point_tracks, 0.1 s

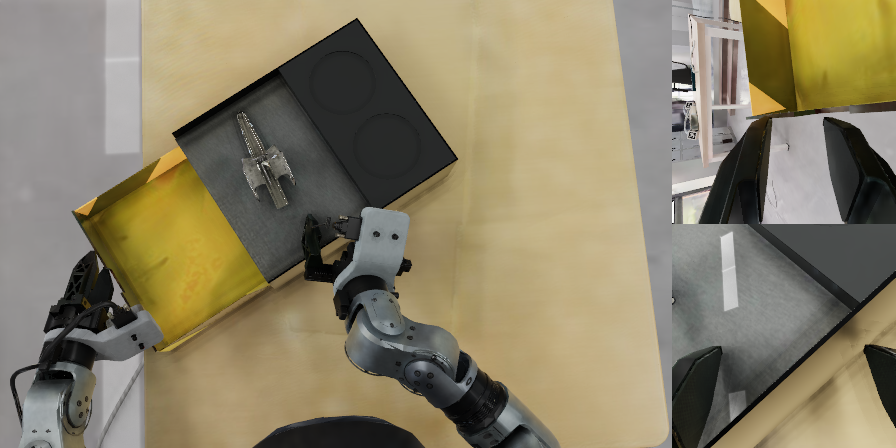R 10 4 815, -18 -63 75, 93 15 35, 78. L -277 51 818, 4 -78 62, 15 62 77, 29. Camera 859, 0 -19 -98
0: (367.0, 301.9, 0.725)
1: (305.1, 221.1, 0.798)
2: (383.4, 233.9, 0.832)
10: (69.3, 361.9, 0.743)
11: (106.1, 280.0, 0.837)
12: (88.6, 256.0, 0.799)

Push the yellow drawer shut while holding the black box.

0: (368.0, 304.8, 0.729)
1: (307.4, 226.6, 0.806)
2: (385.5, 238.9, 0.837)
10: (63.3, 366.0, 0.744)
11: (99.2, 285.4, 0.839)
12: (81.9, 261.3, 0.802)
